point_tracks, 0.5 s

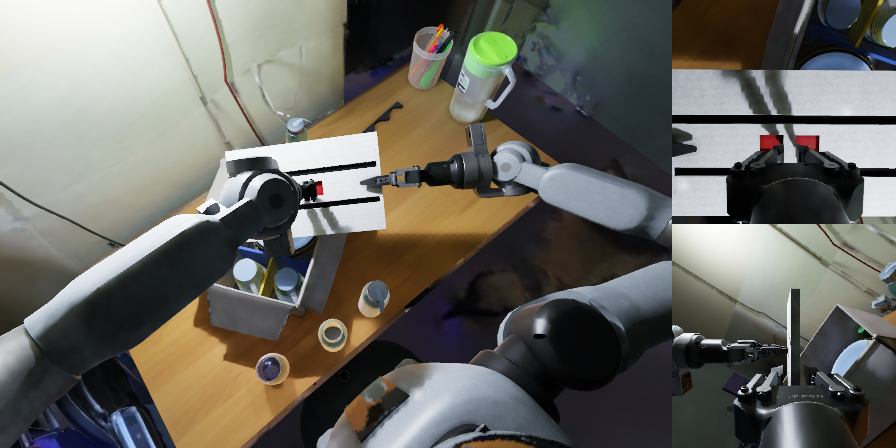R 62 -88 724, -99 9 14, 12 -15 98, 28. L -67 -71 732, 12 -14 98, -99 10 14, 16. Camera 963, 0 -39 -92
0: (424.7, 175.3, 0.707)
1: (365.3, 182.1, 0.701)
2: (366.2, 181.5, 0.747)
10: (289.5, 193.4, 0.614)
11: (295.7, 191.1, 0.735)
12: (312.2, 189.2, 0.730)

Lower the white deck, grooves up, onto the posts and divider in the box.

0: (439.2, 173.5, 0.704)
1: (379.7, 180.5, 0.695)
2: (379.7, 179.9, 0.746)
10: (289.4, 193.3, 0.614)
11: (299.2, 190.6, 0.733)
12: (308.5, 189.5, 0.731)
